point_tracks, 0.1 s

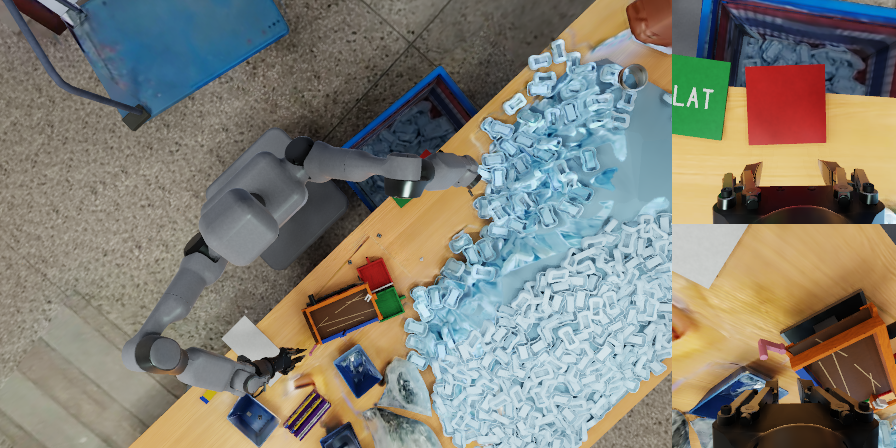R -111 448 1881, 62 -8 78, 10 -98 -18, 19. L 387 -169 1960, 0 -3 100, 66 -75 -2, 60. Camera 2011, 1 4 -100
0: (280.0, 362.5, 1.787)
1: (303.6, 358.2, 1.884)
2: (304.6, 347.6, 1.877)
10: (449.9, 175.3, 1.840)
11: (450.1, 169.1, 1.960)
12: (435.6, 185.7, 1.961)

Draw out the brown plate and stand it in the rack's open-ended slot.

0: (274.6, 353.4, 1.800)
1: (301.0, 351.0, 1.889)
2: (303.9, 341.6, 1.875)
